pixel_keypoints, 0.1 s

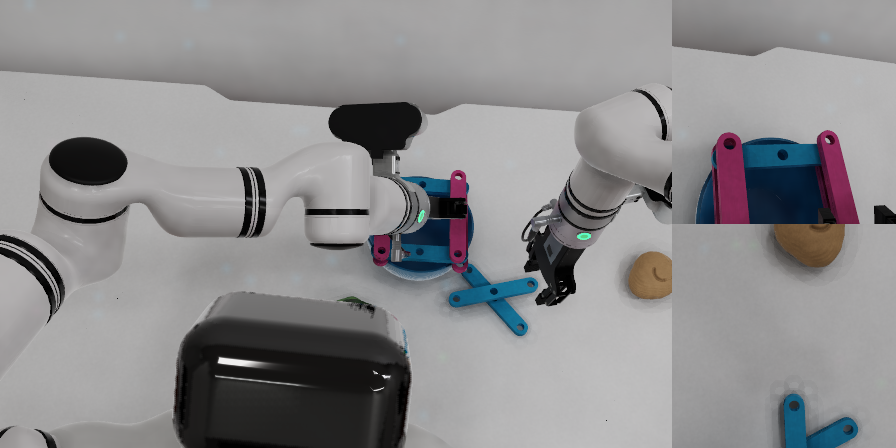R 250 69 1023, -5 49 87, 21 86 -47, 38. L 128 -17 1027, 39 1 92, 92 -1 -39, 33. Camera 1055, 0 -47 -88

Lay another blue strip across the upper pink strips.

R710520527684557524697614526 L551485491604501492560493493
